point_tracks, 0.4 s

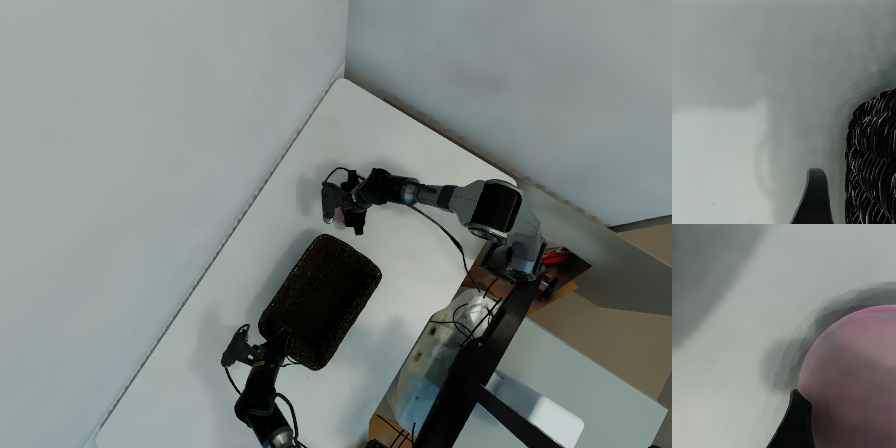R 27 -41 1055, -28 17 95, -11 -98 15, 65. L -150 283 954, 2 -22 97, 53 -83 -20, 55. Camera 1070, 0 -13 -99
0: (361.1, 198.4, 0.942)
1: (347.9, 224.2, 1.049)
2: (344.3, 193.4, 1.061)
10: (265.1, 368.7, 0.837)
11: (282.4, 328.1, 0.946)
12: (267.1, 351.8, 0.961)

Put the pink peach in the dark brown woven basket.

0: (361.6, 197.1, 0.915)
1: (347.3, 221.8, 1.023)
2: (344.0, 193.4, 1.034)
10: (265.0, 368.8, 0.837)
11: (282.4, 328.1, 0.946)
12: (266.9, 352.0, 0.961)
